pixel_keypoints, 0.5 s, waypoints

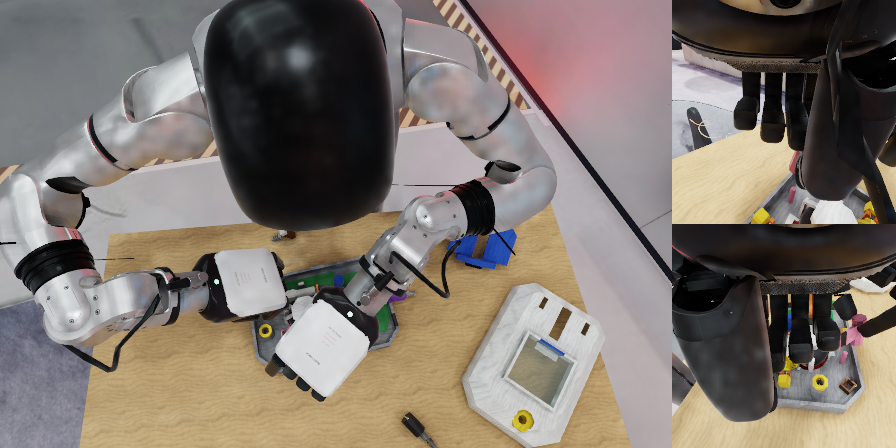R -143 97 638, -31 25 92, 88 -27 38, 31, tips 5 92 209, -10 170 199, -14 78 131, -32 80 122, -51 87 115. L -50 174 589, -38 2 92, 71 -63 31, 15, tips -58 -102 196, -70 -160 185, -50 -79 119, -66 -79 108, -83 -84 96. Camera 895, 0 -40 -92

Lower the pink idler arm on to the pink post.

R422568510394594506428575510t500501500i500499500m500500500r500500500 L501732518472672505464689517t500501500i500500500r500500500l500500500
